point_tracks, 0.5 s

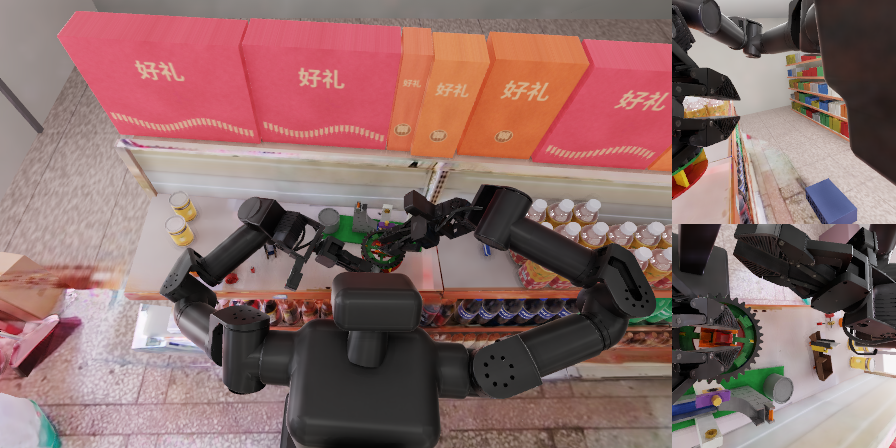R 131 57 1058, -67 32 66, 12 -84 53, 22. L 104 133 971, 88 46 6, -22 30 93, 20. Camera 1088, 1 -53 -85
0: (420.0, 231.3, 0.978)
1: (383.7, 251.7, 1.047)
2: (384.5, 238.3, 1.069)
10: (335.1, 255.2, 0.964)
11: (375.0, 278.5, 0.989)
12: (380.2, 275.8, 0.952)

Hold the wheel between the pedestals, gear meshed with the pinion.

0: (420.0, 231.3, 0.978)
1: (383.8, 249.9, 1.050)
2: (384.4, 240.0, 1.066)
10: (322.8, 265.3, 0.992)
11: (369.2, 274.4, 0.998)
12: (369.8, 269.1, 0.961)
